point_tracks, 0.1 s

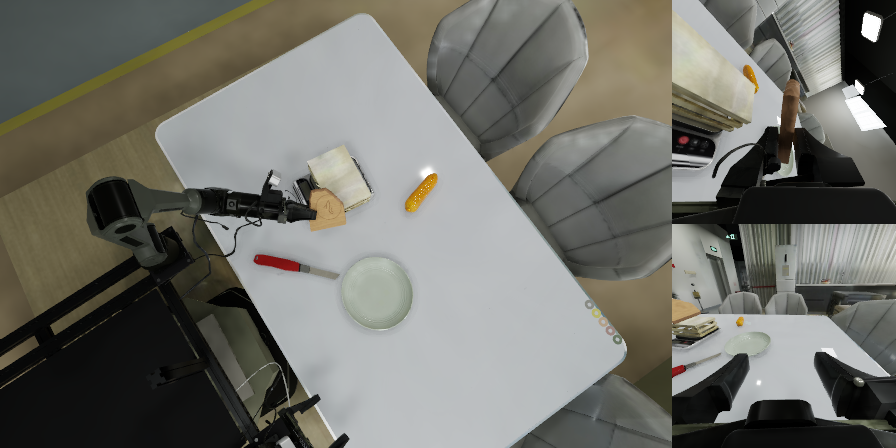R -17 423 923, 78 -55 30, 61 77 -18, 83. L -61 -28 1034, 98 11 16, 11 34 -93, 17. Camera 1165, 0 -23 -97
0: (282.6, 459.6, 0.886)
1: (313.7, 399.8, 0.932)
2: (342.7, 440.6, 0.913)
10: (260.8, 207.0, 1.015)
11: (311.2, 215.1, 1.017)
12: (310.3, 210.3, 1.051)

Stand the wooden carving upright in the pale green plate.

0: (285.7, 457.0, 0.878)
1: (315.4, 396.0, 0.932)
2: (345.6, 436.1, 0.909)
10: (258.9, 210.7, 1.010)
11: (308.1, 223.9, 1.022)
12: (308.5, 218.9, 1.038)
